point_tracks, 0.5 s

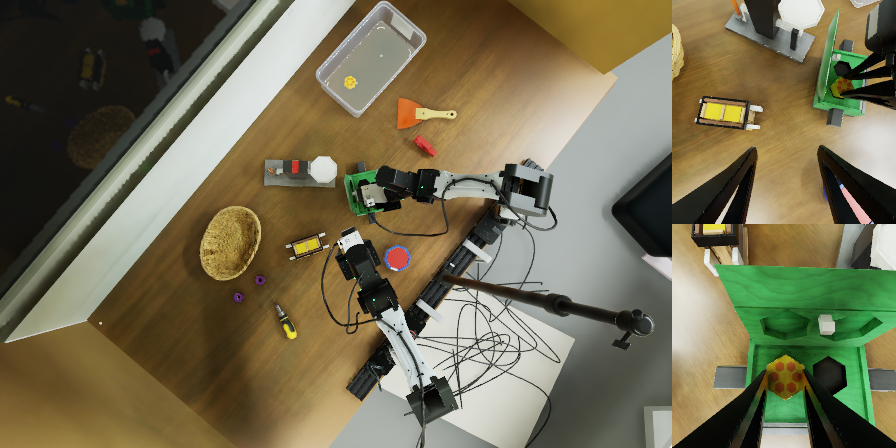R 100 -74 1366, -58 17 80, -23 -97 4, 33. L 41 64 1274, -25 -46 85, 90 -44 2, 57. Camera 1424, 0 -6 -100
0: (397.6, 189.7, 1.270)
1: (371.9, 207.7, 1.364)
2: (367.8, 190.3, 1.367)
10: (364.1, 270.8, 1.172)
11: (363.3, 240.9, 1.275)
12: (338.4, 253.3, 1.274)

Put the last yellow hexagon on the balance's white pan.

0: (403.7, 184.5, 1.165)
1: (370.8, 197.2, 1.254)
2: (369.2, 190.0, 1.254)
10: (364.1, 270.7, 1.172)
11: (363.4, 240.8, 1.275)
12: (338.3, 253.3, 1.274)
